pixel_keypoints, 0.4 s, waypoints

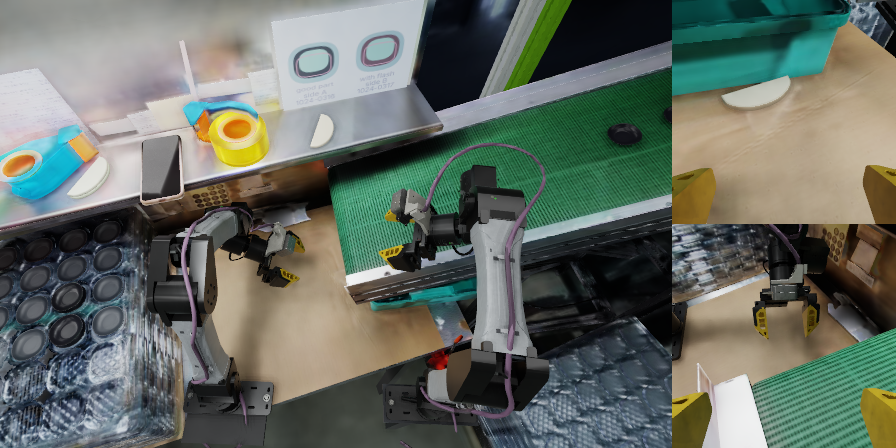R 101 22 701, -85 11 52, 21 -83 51, 78. L -97 100 915, 88 36 32, -11 80 -59, 78. Camera 927, -2 -52 -85

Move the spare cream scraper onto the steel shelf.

R614508500548552498555484502 L448522564480580553494530546
